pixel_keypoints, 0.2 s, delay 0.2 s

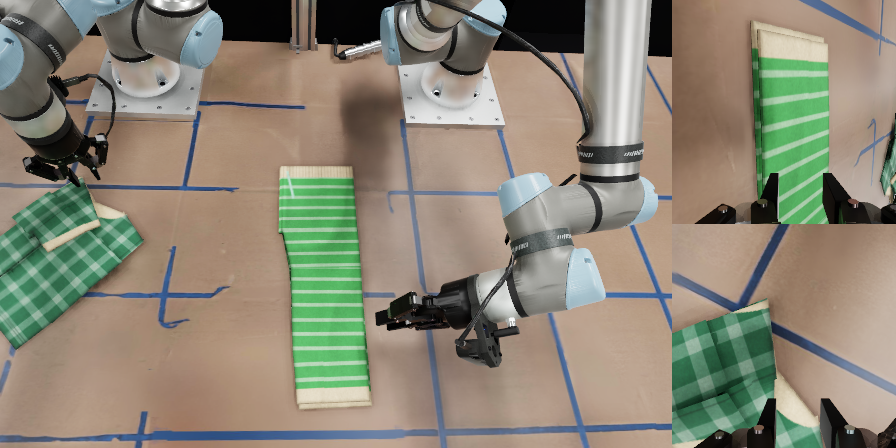R -468 -89 837, -11 41 91, 88 -39 28, 32. L 86 165 763, -81 30 50, -59 -39 -71, 32. Camera 810, 7 -50 -86

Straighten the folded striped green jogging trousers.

R202352530222423521246409521 L616622500543640502556649497
